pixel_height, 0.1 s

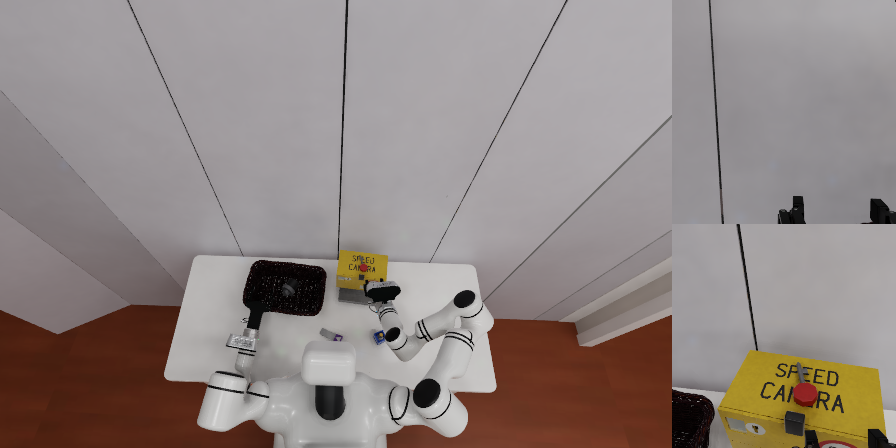R 150 1220 503, -10 62 78, 99 1 12, 46. L -254 1283 495, 18 -19 96, 98 14 -15, 62. Camera 1435, 1 85 52, 100 -1 0

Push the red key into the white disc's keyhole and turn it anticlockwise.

R370279238485492498499
